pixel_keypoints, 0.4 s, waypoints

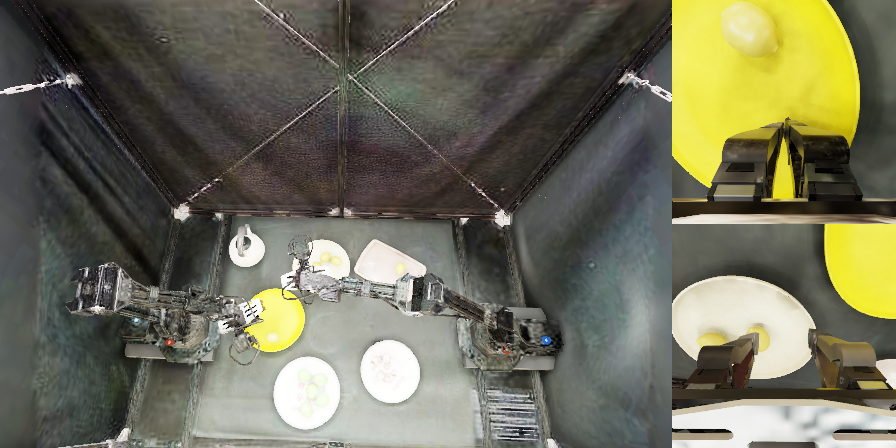R -92 176 1231, -5 11 99, -98 19 -7, 52. L -252 308 1229, 34 37 86, -85 51 12, 0. Camera 1252, 0 -45 -89

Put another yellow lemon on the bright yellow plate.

R482565544494561540470568539 L399634504417646504422642504
